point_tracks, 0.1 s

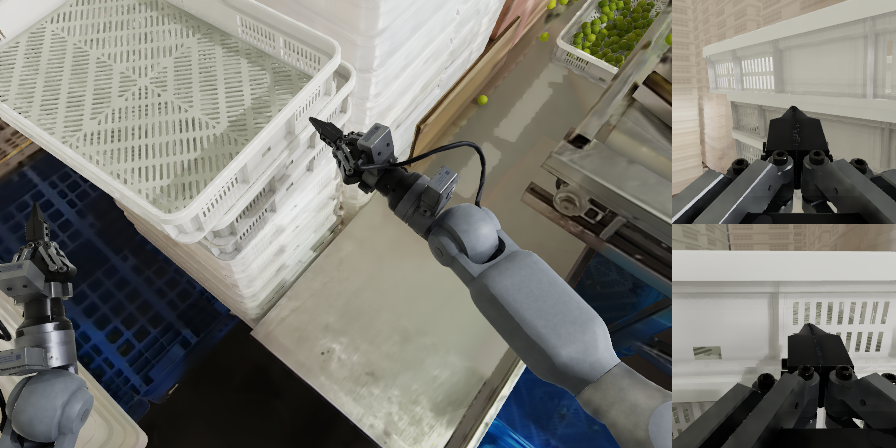R -35 -162 767, -77 -62 18, 64 -68 36, 0. L -455 -24 737, -19 -96 20, 98 -18 9, 0. Camera 1263, 0 -47 -88
0: (372.8, 166.9, 0.745)
1: (309.4, 125.4, 0.763)
2: (317.7, 117.7, 0.770)
10: (41.6, 286.4, 0.713)
11: (43.1, 207.3, 0.738)
12: (29.4, 209.5, 0.736)

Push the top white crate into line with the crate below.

0: (362.9, 178.4, 0.729)
1: (298.7, 135.2, 0.746)
2: (307.3, 127.2, 0.753)
10: (41.6, 286.4, 0.713)
11: (43.1, 207.3, 0.738)
12: (29.4, 209.6, 0.736)
